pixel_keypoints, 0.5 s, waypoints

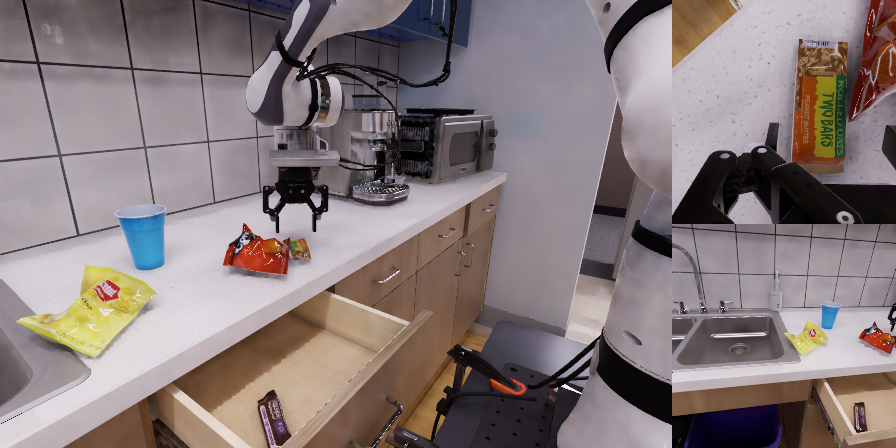R -89 15 824, -1 98 20, -97 4 -24, 76. Camera 508, 0 -95 -31

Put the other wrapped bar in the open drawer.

R458451529479527527440532531
